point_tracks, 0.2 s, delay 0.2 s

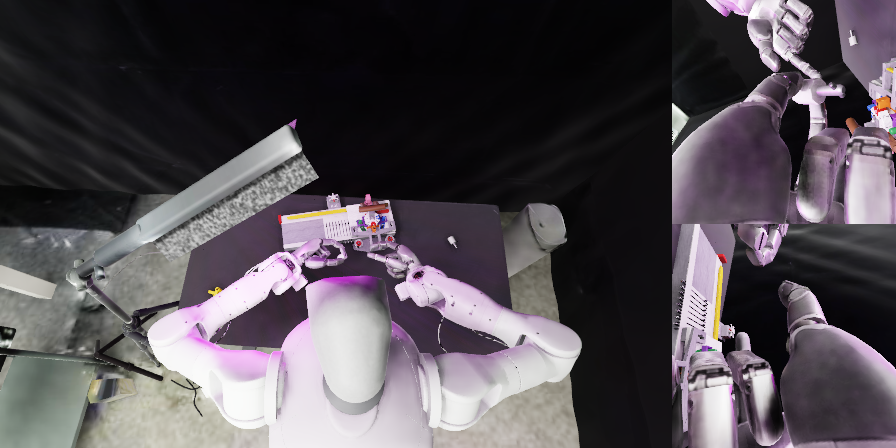R 119 92 1169, -96 -11 25, -27 32 -91, 57, tips -51 -63 200, -49 -133 201, -26 -79 97, -5 -80 91, 14 -85 82. L 22 105 1167, 96 27 9, 12 -67 74, 17, tips -40 89 190, -41 117 192, -22 83 95, -3 85 90, 15 90 78. Camera 1301, -1 -40 -91
0: (410.7, 257.6, 1.139)
1: (375.0, 248.1, 1.204)
2: (370.6, 257.4, 1.134)
3: (-0.051, -0.063, 0.200)
4: (-0.049, -0.133, 0.201)
5: (-0.026, -0.079, 0.097)
6: (-0.005, -0.080, 0.091)
7: (0.014, -0.085, 0.082)
10: (306.6, 246.9, 1.156)
11: (343.3, 252.6, 1.181)
12: (342.1, 261.0, 1.153)
13: (-0.040, 0.089, 0.190)
14: (-0.041, 0.117, 0.192)
15: (-0.022, 0.083, 0.095)
16: (-0.003, 0.085, 0.090)
17: (0.015, 0.090, 0.078)

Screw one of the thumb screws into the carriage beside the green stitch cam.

0: (410.6, 246.2, 1.103)
1: (373.4, 236.1, 1.164)
2: (369.7, 254.5, 1.110)
10: (306.6, 246.9, 1.156)
11: (343.0, 254.5, 1.175)
12: (342.4, 259.0, 1.160)
